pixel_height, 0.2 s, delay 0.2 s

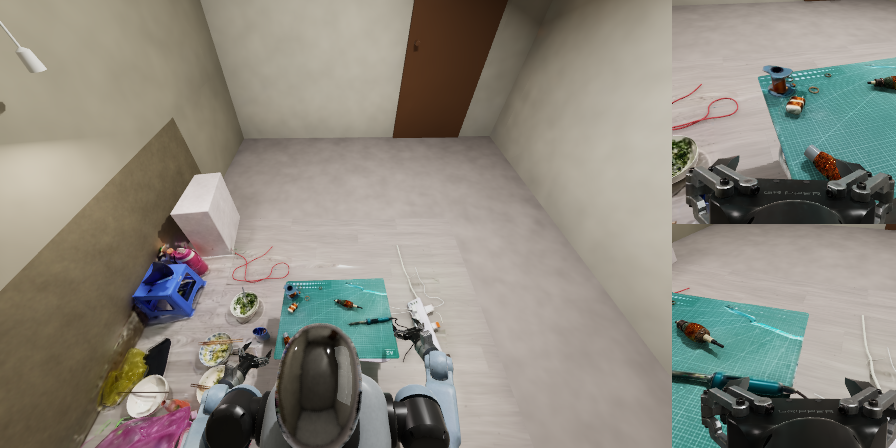R 293 1228 465, -22 59 78, 96 0 27, 104. L -362 1222 358, 24 58 78, 95 0 -30, 104. Camera 1360, -2 75 67, 100 2 0

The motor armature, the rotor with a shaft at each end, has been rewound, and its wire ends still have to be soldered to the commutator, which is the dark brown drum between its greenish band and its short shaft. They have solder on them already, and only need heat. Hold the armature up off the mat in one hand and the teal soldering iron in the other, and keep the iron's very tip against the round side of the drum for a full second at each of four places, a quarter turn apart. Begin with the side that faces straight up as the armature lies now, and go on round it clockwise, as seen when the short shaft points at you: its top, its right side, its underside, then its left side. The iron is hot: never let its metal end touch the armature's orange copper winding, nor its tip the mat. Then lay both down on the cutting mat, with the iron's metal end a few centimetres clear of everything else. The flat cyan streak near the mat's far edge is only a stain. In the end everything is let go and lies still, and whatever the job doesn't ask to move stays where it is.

R401320127500495499500 L268338140493496496500
